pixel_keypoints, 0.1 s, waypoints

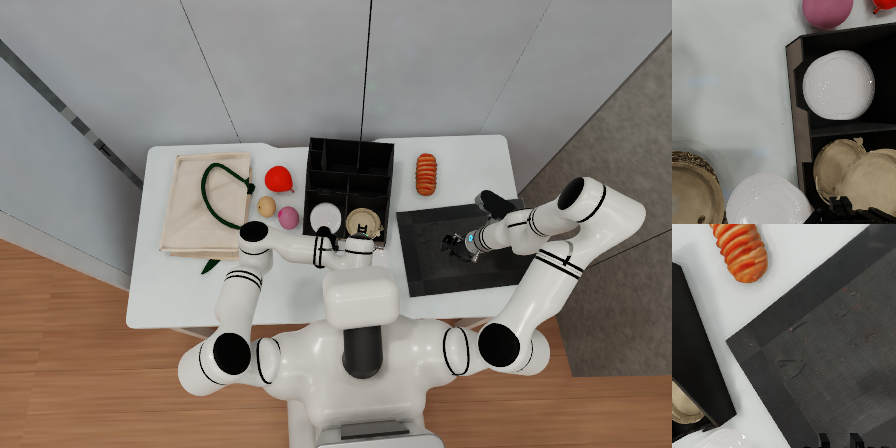R 307 72 1190, -22 22 95, 85 52 8, 22. L 68 42 1204, 7 -6 100, 14 -99 -7, 3. Camera 1278, -1 -34 -94

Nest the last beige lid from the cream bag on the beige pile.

R634527500604532500620546500 L528528498528518499528526498
